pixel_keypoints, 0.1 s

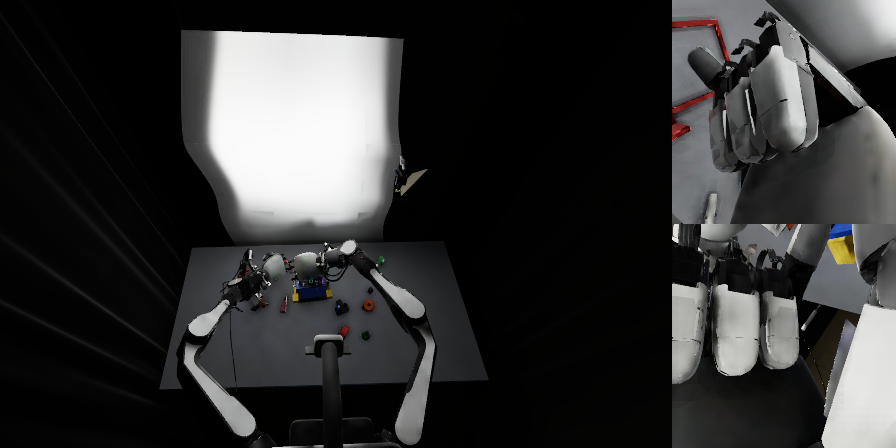R -98 191 1158, -5 61 79, 99 -8 12, 19, tips 32 97 74, 33 52 79, 25 75 10, 40 75 -2, 55 74 -17. L -293 182 1298, -16 41 90, 85 -41 34, 47, tips 33 -110 72, 34 -36 75, 16 -73 11, 30 -72 -4, 44 -72 -18. Camera 1192, 3 -62 -79

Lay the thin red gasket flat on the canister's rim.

R474550500469575500481573501t500499500i500500500 L432551499440563495428572498t500503500i500498499
